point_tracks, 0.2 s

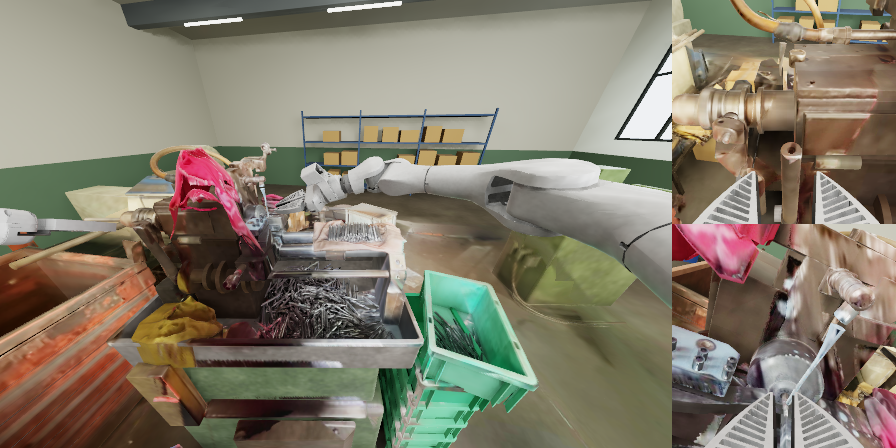R -195 -56 647, -91 26 33, 1 -78 62, 13. L -553 7 435, 0 7 100, 100 -1 0, 43. Base. Camera 359, 0 -89 -45
0: (309.4, 197.3, 0.607)
1: (278.4, 211.4, 0.637)
2: (280.3, 204.4, 0.657)
10: (6.3, 223.7, 0.315)
11: (110.7, 227.1, 0.435)
12: (83.4, 227.3, 0.435)
base: (0.000, 0.000, 0.000)

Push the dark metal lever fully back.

0: (309.4, 197.3, 0.607)
1: (278.5, 211.5, 0.637)
2: (280.3, 204.4, 0.657)
10: (7.2, 224.5, 0.315)
11: (111.9, 227.9, 0.435)
12: (83.8, 228.0, 0.435)
